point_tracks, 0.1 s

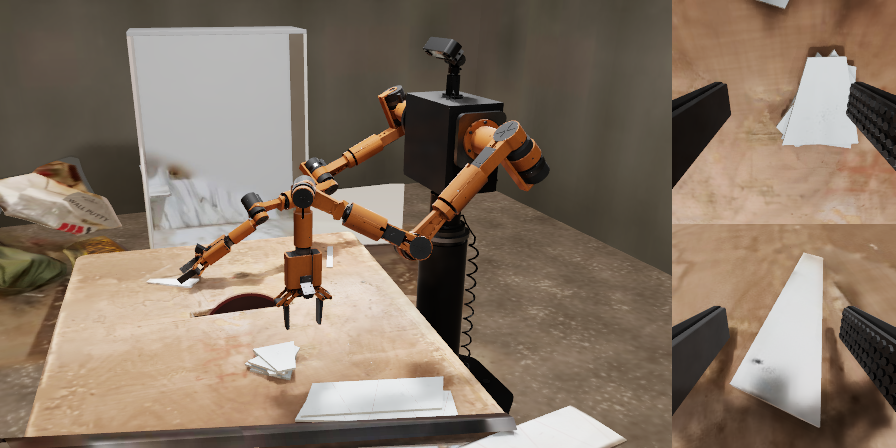R -504 169 2026, -81 58 9, -14 -34 93, 70. L -80 244 1511, -2 94 35, -94 10 -32, 71. Camera 882, 0 -94 -34
0: (210.2, 254.9, 2.015)
1: (179.5, 282.0, 1.983)
2: (182.0, 270.3, 2.068)
10: (303.1, 280.0, 1.469)
11: (284.9, 327.8, 1.496)
12: (320.9, 322.0, 1.526)

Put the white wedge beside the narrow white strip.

0: (210.1, 258.1, 2.018)
1: (179.5, 285.4, 1.984)
2: (181.8, 273.3, 2.070)
10: (303.0, 279.9, 1.469)
11: (284.6, 327.8, 1.496)
12: (321.2, 321.9, 1.526)
